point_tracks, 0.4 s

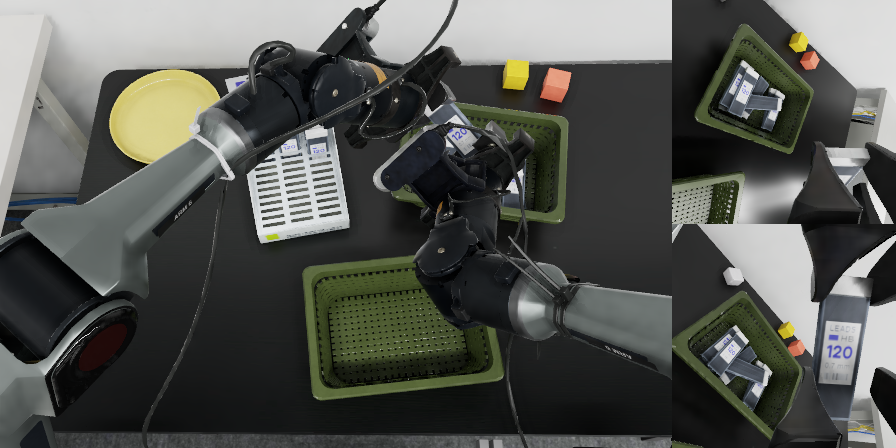R 158 -86 692, 23 -60 77, 59 -54 -60, 46. L 108 -135 688, 62 -9 78, 64 -51 -57, 31. Camera 847, -4 -42 -91
0: (469.8, 209.7, 0.599)
1: (455.8, 165.5, 0.711)
2: (498.3, 129.7, 0.672)
10: (370.5, 96.2, 0.594)
11: (449.4, 89.0, 0.673)
12: (415.7, 117.4, 0.702)

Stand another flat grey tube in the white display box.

0: (460.0, 243.6, 0.565)
1: (446.7, 191.5, 0.677)
2: (491.3, 155.5, 0.638)
10: (385.0, 71.8, 0.621)
11: (456.9, 67.2, 0.701)
12: (431.5, 89.3, 0.725)
